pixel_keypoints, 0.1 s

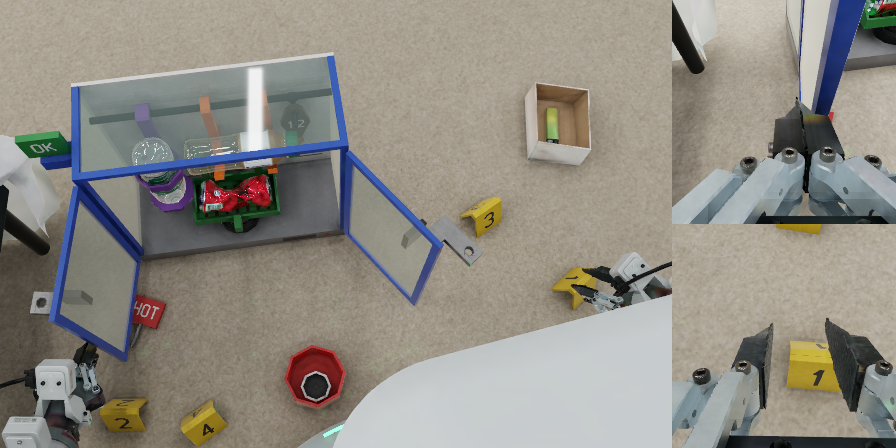R 396 90 1104, -46 -17 87, 71 -66 25, 35. L -361 171 1011, 0 -61 80, 100 1 1, 0. Camera 1172, 0 -35 -94

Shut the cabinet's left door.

R773611489702590486709576479 L278761502309663502292663502
